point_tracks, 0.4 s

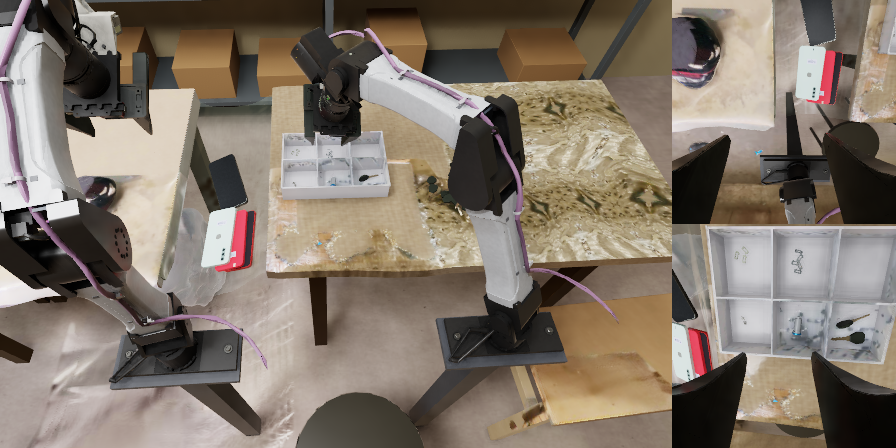R -17 -179 872, -14 5 99, 99 -1 14, 59. L -346 -157 666, -6 9 99, 100 -5 6, 87. Camera 777, 1 -55 -83
0: (335.7, 121.5, 0.754)
1: (308.7, 137.7, 0.867)
2: (346.3, 138.6, 0.878)
10: (77.3, 95.5, 0.546)
11: (153.6, 124.2, 0.669)
12: (84.8, 126.9, 0.662)

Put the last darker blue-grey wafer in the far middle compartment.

0: (334.9, 132.0, 0.745)
1: (313.0, 147.0, 0.863)
2: (351.6, 146.4, 0.867)
10: (77.0, 95.4, 0.546)
11: (153.5, 124.1, 0.669)
12: (84.5, 126.6, 0.662)
